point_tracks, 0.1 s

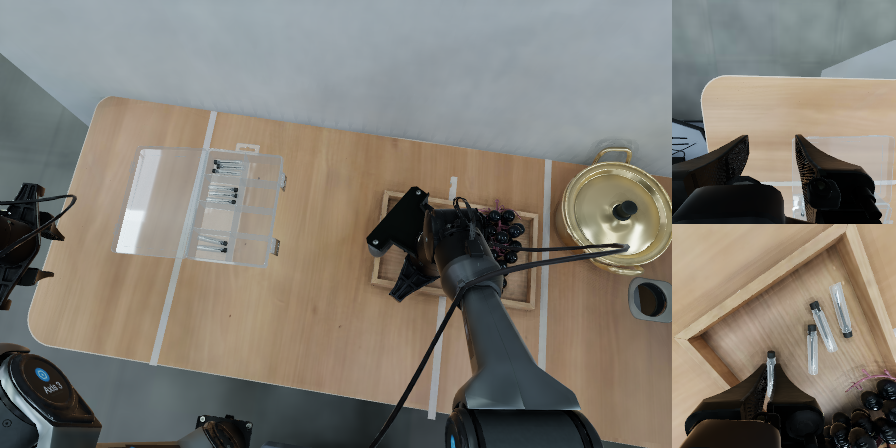R 139 65 737, 1 25 97, 67 -72 18, 8. L -418 44 658, -2 24 97, 12 -96 24, 49. Camera 750, 0 -27 -96
0: (436.8, 250.0, 0.620)
1: (415.9, 270.6, 0.734)
2: (427.1, 257.7, 0.739)
10: (-12.2, 236.6, 0.541)
11: (53.9, 231.0, 0.666)
12: (40.7, 277.9, 0.650)

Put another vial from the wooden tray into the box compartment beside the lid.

0: (437.9, 248.5, 0.612)
1: (417.4, 268.5, 0.726)
2: (426.2, 258.6, 0.730)
10: (-12.3, 236.6, 0.541)
11: (54.0, 230.7, 0.666)
12: (40.6, 278.2, 0.650)
